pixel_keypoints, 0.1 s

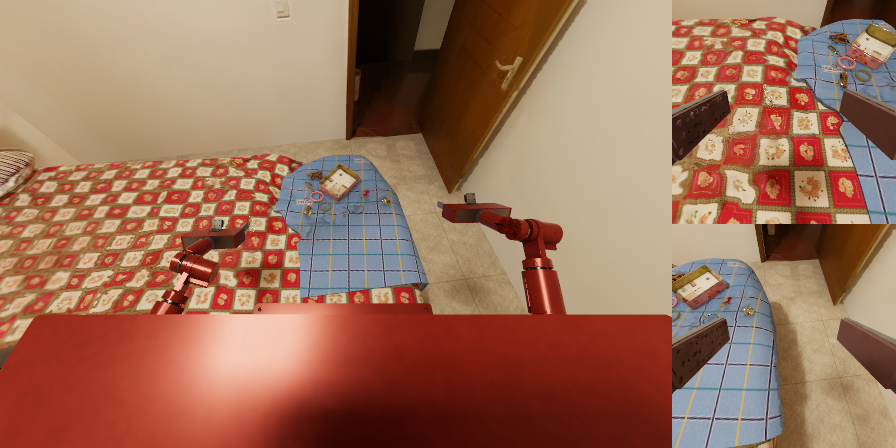R 423 -72 820, 1 -28 96, 100 -2 -2, 94. L -385 9 852, 0 -28 96, 100 -3 -1, 94. Base. Camera 1024, -2 -52 -85

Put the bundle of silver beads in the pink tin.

R633486517600474514631473514 L384523516
